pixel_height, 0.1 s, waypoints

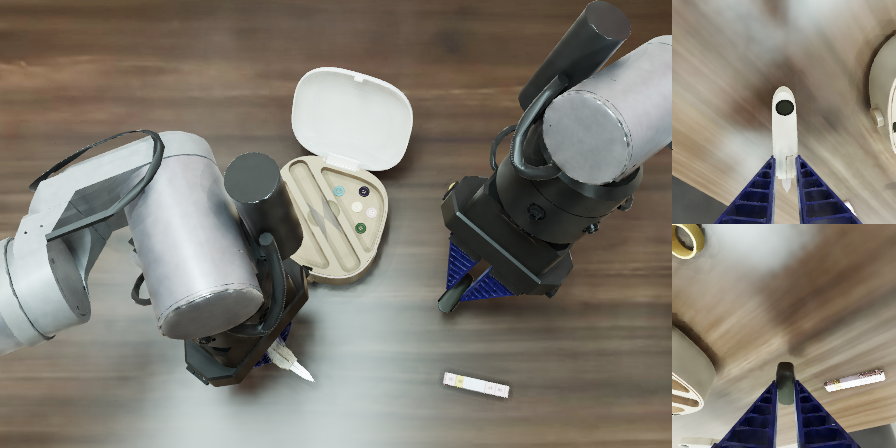R 128 812 180, -26 95 -19, 76 8 -64, 15. L -49 808 122, 11 99 -9, 61 0 79, 17. Camera 866, 1 96 28, 100 -1 0

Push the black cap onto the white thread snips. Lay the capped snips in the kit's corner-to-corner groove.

R458298058500526501485 L281332060500479500483
